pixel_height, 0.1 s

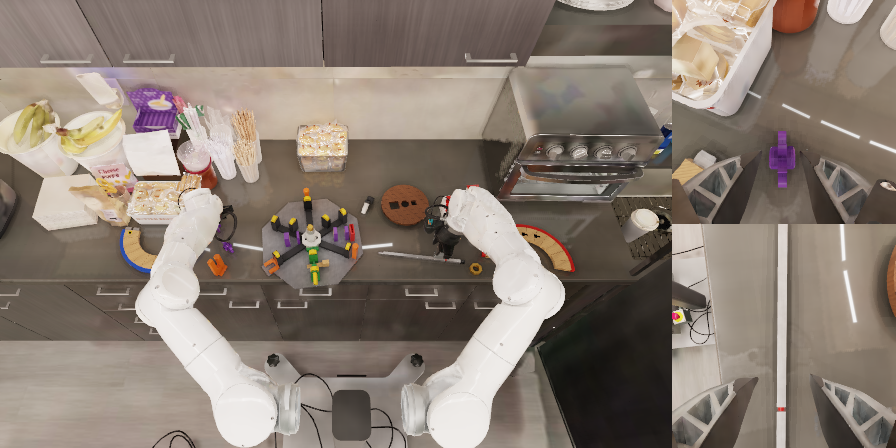R 306 1165 607, -17 99 2, 12 0 99, 40. L -413 1171 723, -18 89 43, 92 0 38, 31. Camera 1234, 0 86 51, 100 1 0

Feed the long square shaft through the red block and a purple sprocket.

R435249069500500500501 L214219058500500500499
